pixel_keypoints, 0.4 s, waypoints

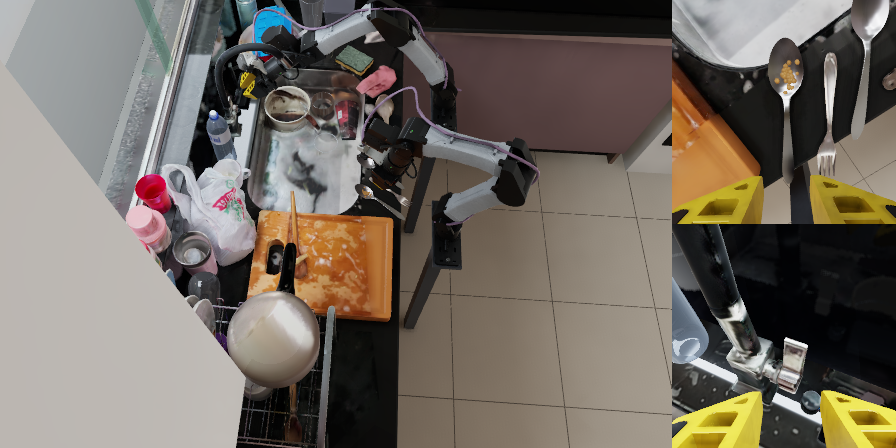R -270 -404 1607, -82 49 29, -35 -84 42, 29. L 131 -123 1444, -18 31 93, 61 -71 35, 23. Camera 1379, 0 -45 -89

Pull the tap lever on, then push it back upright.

done
